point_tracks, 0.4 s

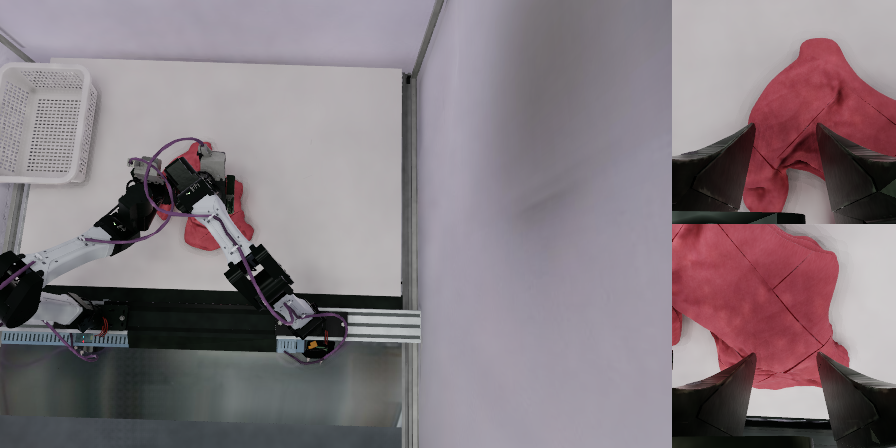R -326 -54 1195, -5 -16 99, 100 6 6, 59. L -467 -130 1214, 13 -79 60, 99 15 -2, 59. Camera 1255, 0 -18 -98
0: (206.8, 209.7, 1.076)
1: (203.0, 203.4, 1.192)
2: (232.2, 205.1, 1.197)
10: (152.2, 210.5, 1.142)
11: (182.8, 179.7, 1.213)
12: (155.1, 175.4, 1.215)

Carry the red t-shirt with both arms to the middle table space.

0: (218.9, 209.9, 1.006)
1: (211.7, 206.1, 1.126)
2: (252.6, 207.1, 1.125)
10: (127.5, 212.9, 1.066)
11: (167.3, 181.1, 1.137)
12: (127.4, 174.5, 1.139)
